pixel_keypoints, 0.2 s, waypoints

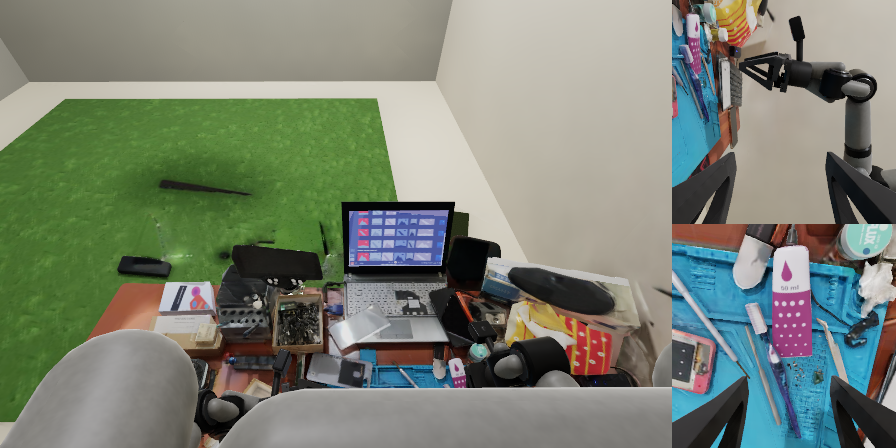R 309 342 704, -3 56 83, 99 -10 10, 52. L -3 327 613, 98 -13 13, 0 -70 -71, 57. Base. Camera 864, 0 -70 -72

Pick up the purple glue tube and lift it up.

R670725500627744500661737501 L434783500499754503499772497 B510498502
